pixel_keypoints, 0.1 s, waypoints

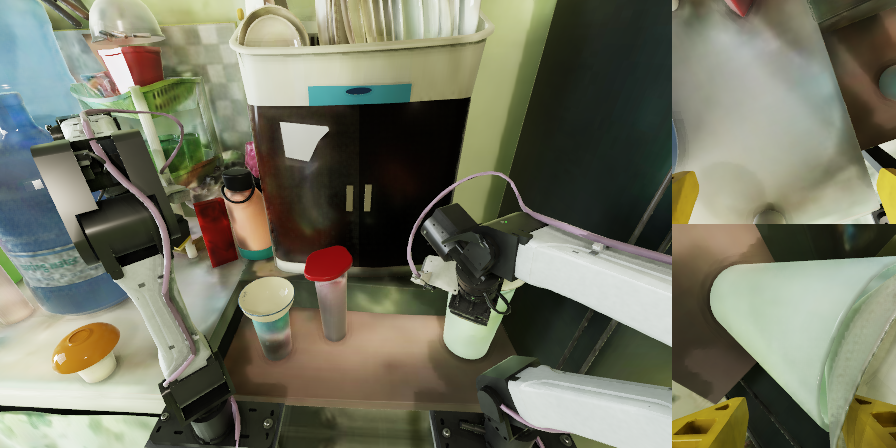R 262 136 568, 37 41 83, 40 -88 25, 46. L -362 32 637, 15 70 70, 91 18 -37, 94. Camera 633, -4 -86 -52

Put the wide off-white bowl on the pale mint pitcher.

R641577497634623505646570498 L294456502349531498309514503
